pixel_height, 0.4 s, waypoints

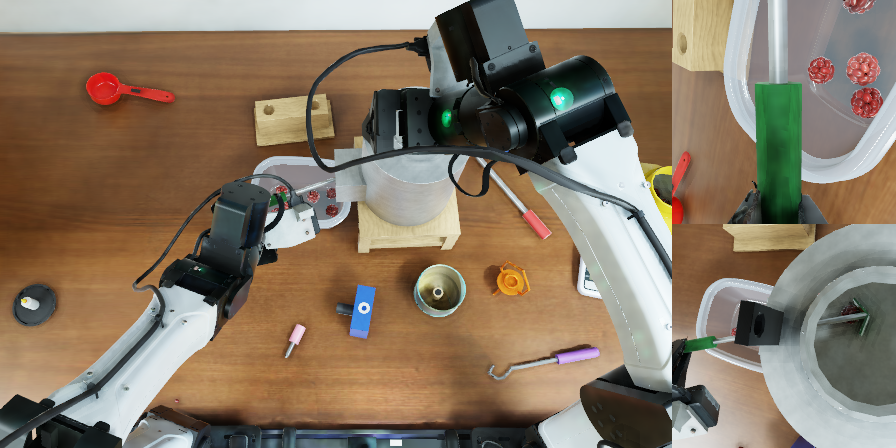R 79 575 329, -37 85 39, 93 32 19, 95. L -130 777 311, 1 70 71, 25 69 -68, 14. Camera 898, -1 94 35, 100 1 0

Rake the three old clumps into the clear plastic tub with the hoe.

R409129324499500500499 L253212118499501501486
